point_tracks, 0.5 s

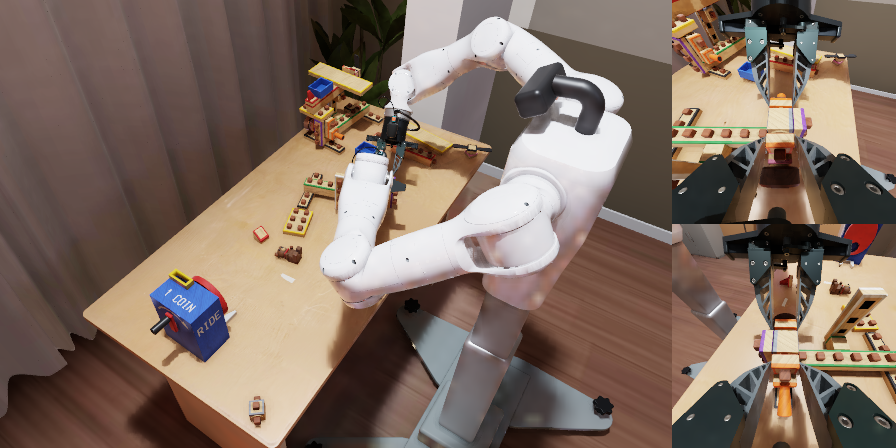R 145 -147 1457, -20 98 5, -96 -20 19, 31. L 127 -102 1413, 20 2 98, 96 18 -20, 31. Camera 1036, 0 -70 -71
0: (394.5, 132.0, 1.451)
1: (394.7, 174.7, 1.452)
2: (377.6, 171.5, 1.462)
10: (375.9, 183.3, 1.296)
11: (390.1, 189.2, 1.408)
12: (372.3, 186.2, 1.418)

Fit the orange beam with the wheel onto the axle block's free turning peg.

0: (394.4, 131.7, 1.451)
1: (389.4, 173.4, 1.456)
2: (382.6, 172.1, 1.460)
10: (376.7, 181.8, 1.298)
11: (385.4, 186.9, 1.414)
12: (378.4, 185.7, 1.418)
